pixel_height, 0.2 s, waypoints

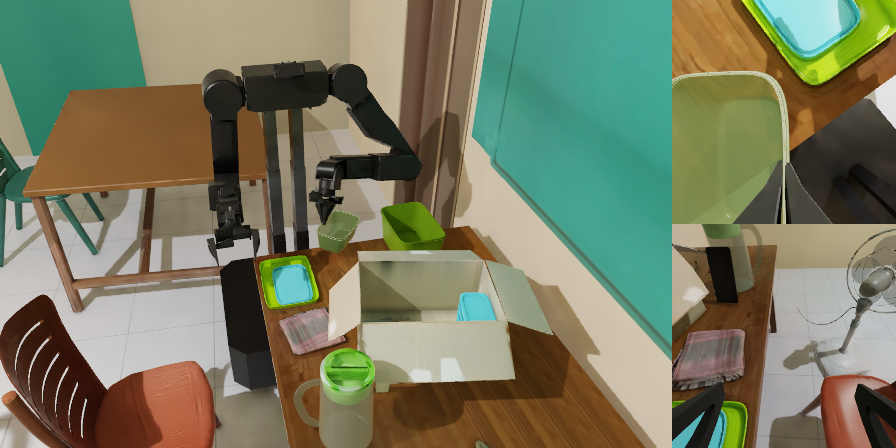R -279 933 1185, 21 39 -89, -97 1 -23, 99. L -41 1000 1475, -10 88 -47, -92 9 38, 2. Camera 1105, 0 57 83, 100 0 0

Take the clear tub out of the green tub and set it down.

R237260171 L324222101500500498498
